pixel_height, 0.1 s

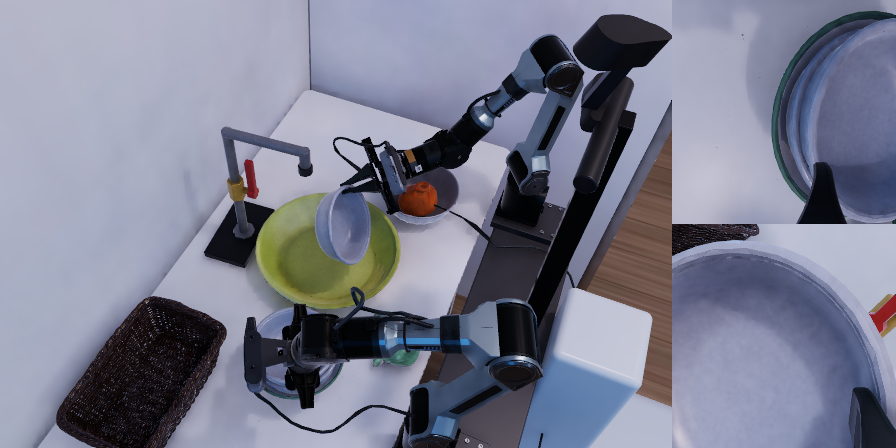R 24 985 890, -93 28 -23, -35 -52 78, 7. L -69 998 510, -22 92 32, -9 -34 93, 50. Camera 1186, 0 78 63, 100 0 0

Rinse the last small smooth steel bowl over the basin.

R345190197482506485493 L295362189500500500501
